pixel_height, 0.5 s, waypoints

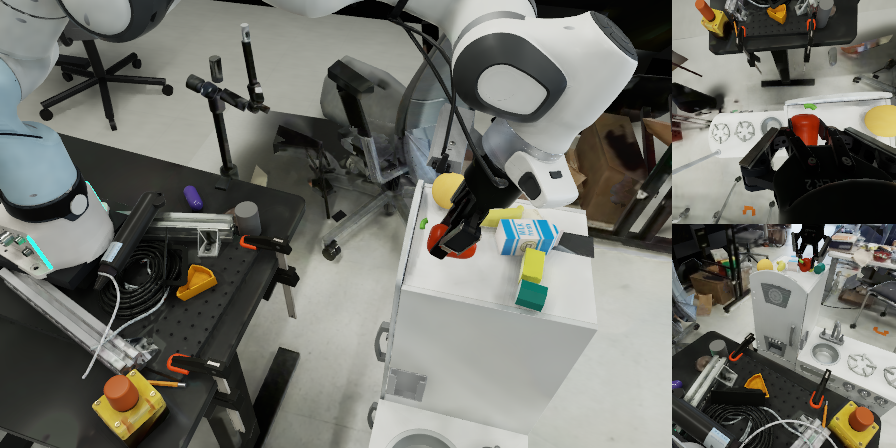R 155 560 510, -38 92 4, 29 8 95, 46. Camera 744, 0 72 70, 100 0 0

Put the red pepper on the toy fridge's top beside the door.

R443252146505505501461
